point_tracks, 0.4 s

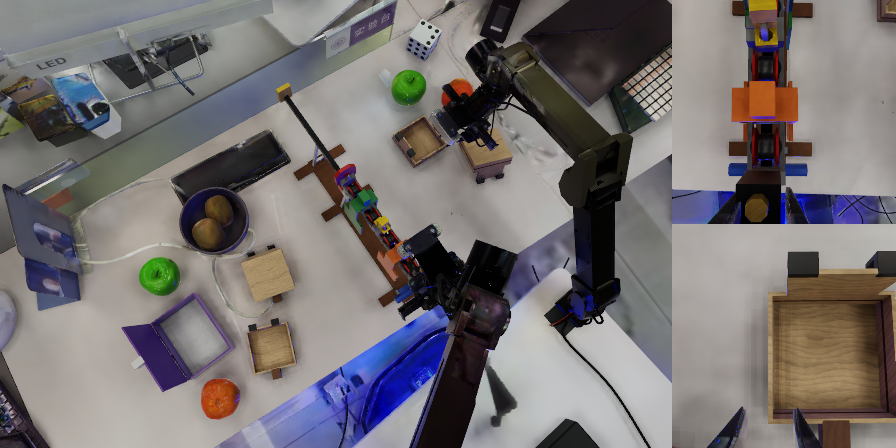R 248 -189 1077, -42 46 78, -55 -81 19, 22. L 152 84 851, -25 -17 95, 84 -54 12, 22. Camera 1062, 1 -23 -97
0: (484.3, 102.4, 0.983)
1: (454.1, 145.6, 1.073)
2: (442.9, 130.9, 1.081)
10: (456.5, 292.7, 0.736)
11: (432.9, 265.5, 0.853)
12: (413.4, 278.6, 0.848)

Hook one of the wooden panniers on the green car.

0: (484.3, 102.5, 0.983)
1: (453.9, 145.4, 1.073)
2: (443.0, 131.0, 1.080)
10: (454.5, 292.6, 0.749)
11: (426.6, 269.5, 0.865)
12: (417.4, 275.7, 0.863)
